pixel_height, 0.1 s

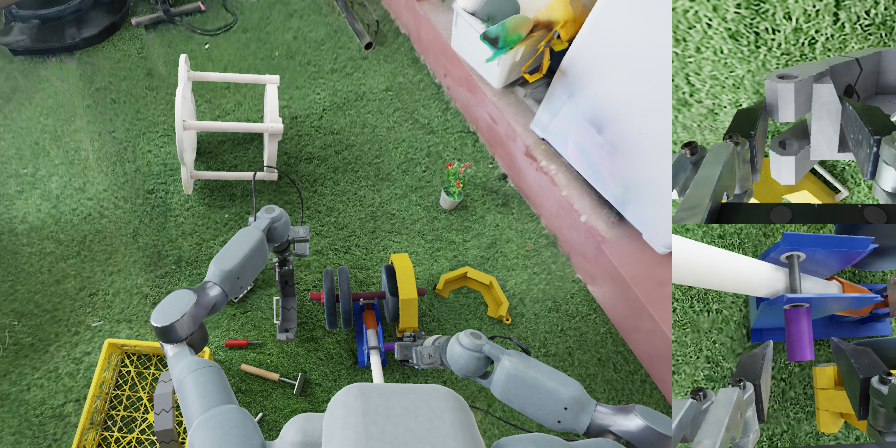R 158 1266 217, -42 89 20, -6 -25 97, 39. L -172 1334 491, 2 100 0, 7 0 -100, 42. Camera 1472, -1 90 43, 100 1 0

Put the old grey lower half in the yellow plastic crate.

R398348206500500500501 L274267164498500500458
